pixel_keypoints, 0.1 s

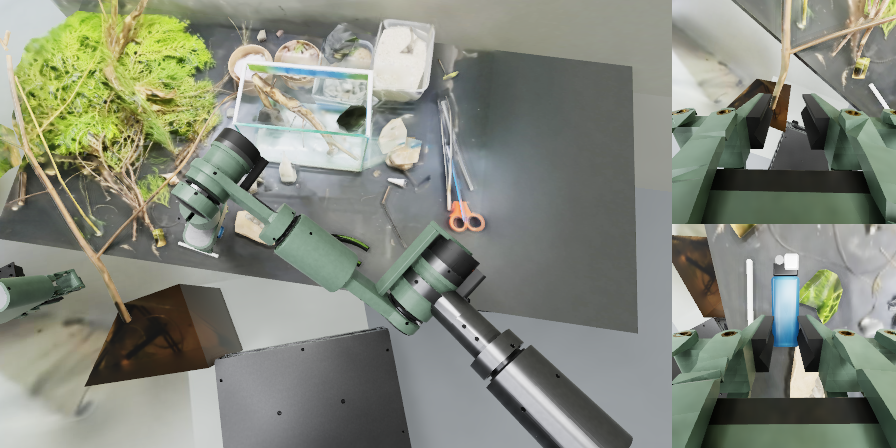R -249 11 776, -25 12 96, 28 -94 19, 21. L -477 116 672, -9 5 99, 87 -49 10, 28. Camera 825, 0 -20 -98

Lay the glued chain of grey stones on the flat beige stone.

R372501523375517522379503517 L177615500242588500214611500
